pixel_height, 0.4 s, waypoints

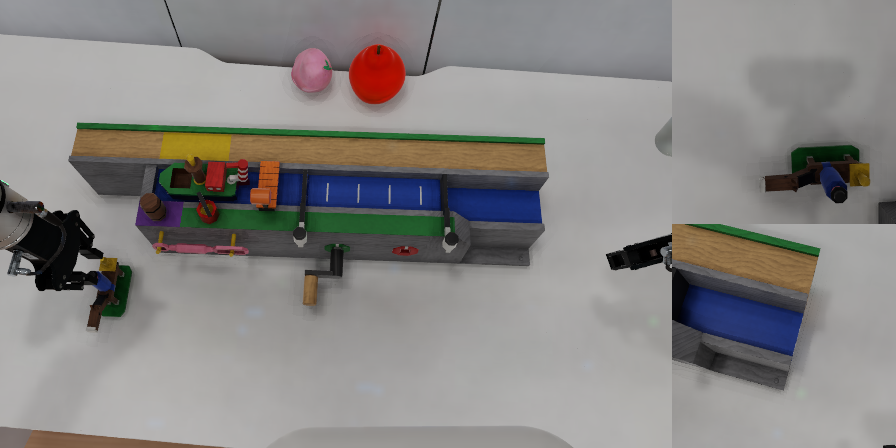R 329 601 209, -6 98 20, 96 0 28, 39. L -287 641 209, 16 99 0, 5 -1 100, 26. Camera 771, 0 93 38, 100 0 0

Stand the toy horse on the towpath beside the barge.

R637254170500500500501 L085274093500500500499
